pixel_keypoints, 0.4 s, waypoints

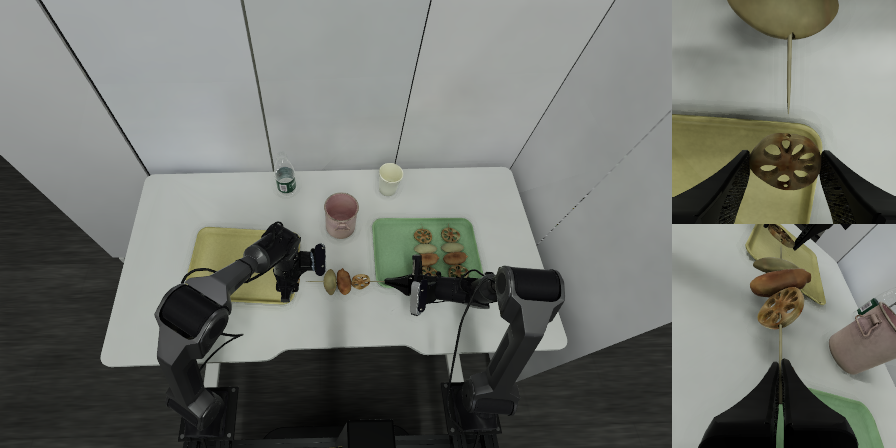R 141 151 1036, -88 -6 48, 1 -99 -11, 1. L -119 144 1022, -2 49 87, -1 87 -49, 54. Camera 1034, 2 -50 -86

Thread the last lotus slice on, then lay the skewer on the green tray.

R599595500553590499554582500 L455552503457600503458565500
